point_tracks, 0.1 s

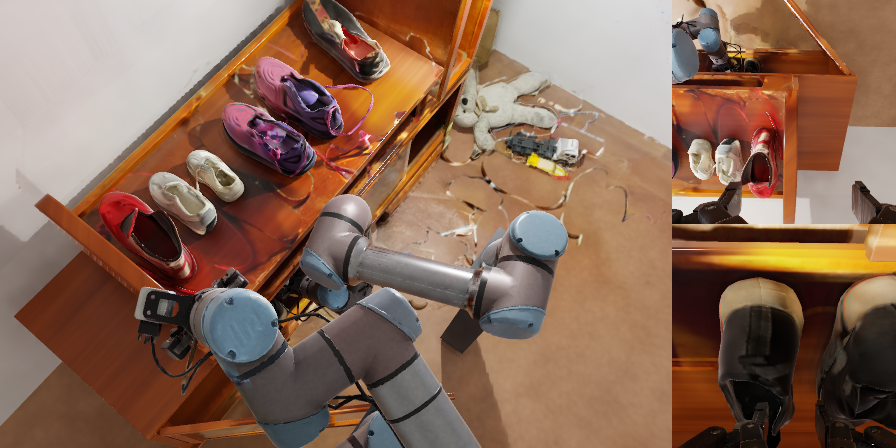R -170 171 1844, -55 -9 83, -60 73 -32, 41. L -216 134 895, -38 8 92, -61 72 -32, 88. Camera 1871, 0 -41 -91
0: (301.9, 283.6, 1.745)
1: (289.1, 270.0, 1.854)
2: (277.2, 284.4, 1.835)
10: (211.6, 315.1, 0.784)
11: (173.3, 337.2, 0.878)
12: (220.8, 283.9, 0.912)

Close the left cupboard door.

0: (306.4, 286.1, 1.730)
1: (292.0, 270.7, 1.836)
2: (280.0, 285.2, 1.817)
10: (211.6, 315.1, 0.784)
11: (173.2, 337.2, 0.878)
12: (220.8, 283.9, 0.912)
